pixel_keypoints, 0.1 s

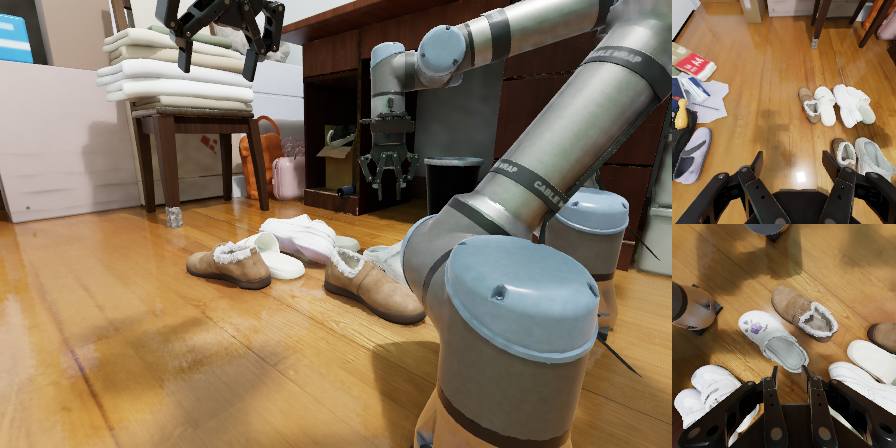R 124 -68 772, 3 99 13, -100 3 6, 40. L -156 -195 437, -35 77 53, 68 -18 71, 88. Camera 339, 0 -97 -26

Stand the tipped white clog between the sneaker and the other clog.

R534385537546461498520461531
